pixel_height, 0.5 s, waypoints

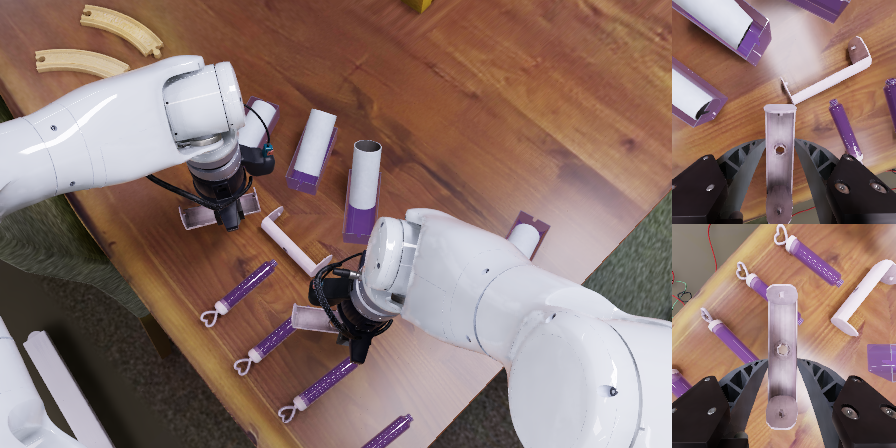R 12 986 275, -26 96 3, 11 0 99, 31. L -160 985 454, 0 100 1, 27 0 -96, 31. Camera 1055, 0 92 40, 100 0 0

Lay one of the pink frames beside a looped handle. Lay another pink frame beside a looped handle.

R314342062500420500493 L229256040499444500493
